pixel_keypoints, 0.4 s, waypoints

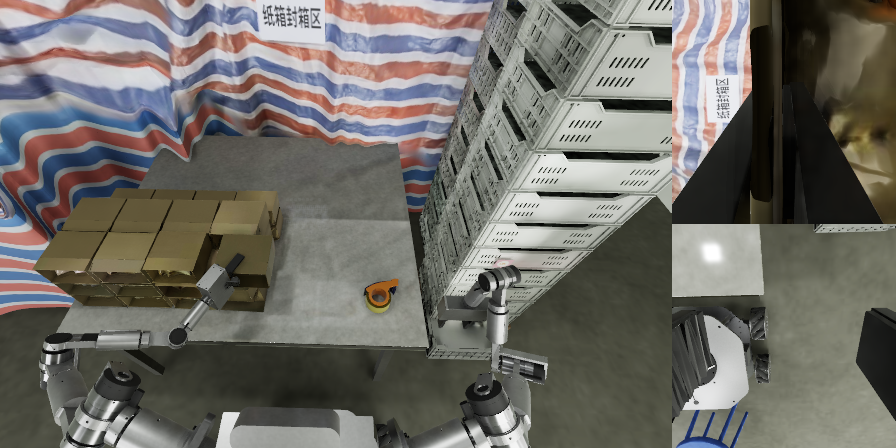R 387 328 1073, -1 61 80, 100 4 -1, 72. L -329 120 1102, 42 -69 59, -4 63 77, 2. Camera 1245, 1 -62 -78

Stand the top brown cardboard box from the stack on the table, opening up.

R627626499601647500629648500 L424594491445557498444554507
